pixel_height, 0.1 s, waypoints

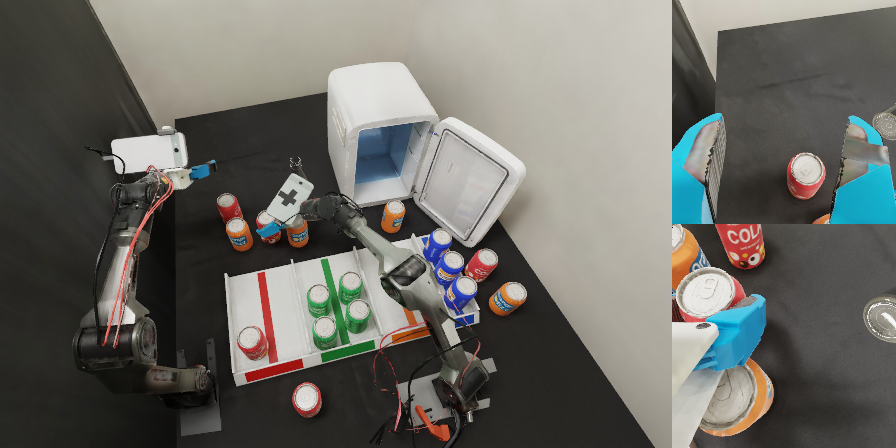R -202 890 599, -68 64 35, 45 -1 89, 69. L -370 671 637, -9 57 82, 100 1 9, 74. Camera 971, 1 83 56, 100 -2 0

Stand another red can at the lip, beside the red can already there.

R264218115501499500472 L194165301500500500501
